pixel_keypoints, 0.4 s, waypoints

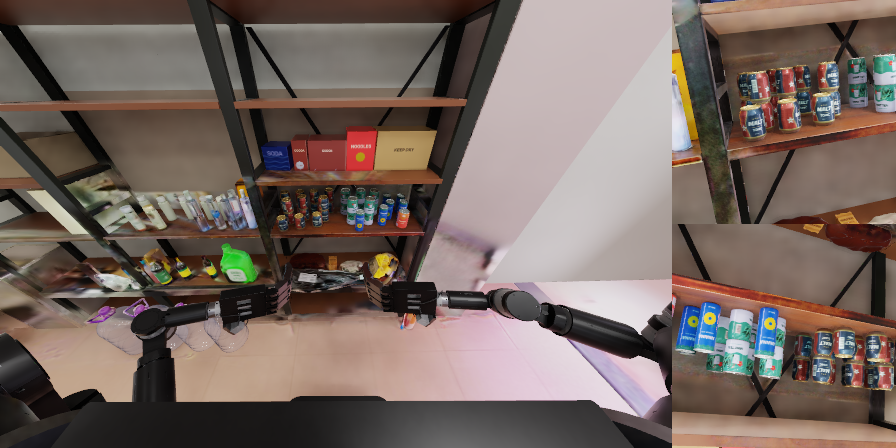R 222 217 705, 19 -35 92, 85 52 2, 114, tips -112 -40 144, -161 -173 131, -136 -196 131, -110 -215 123. L -281 232 702, -35 -33 88, 79 -61 9, 114, tips -111 41 144, -160 174 130, -136 197 130, -109 215 122. Base. Camera 720, -1 -81 -58

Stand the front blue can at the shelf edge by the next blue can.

R562622500t500500500i500500500m501501500r500500500 L425627500440576500410610500t500500500i500500500m500499500r500500500 B520500500
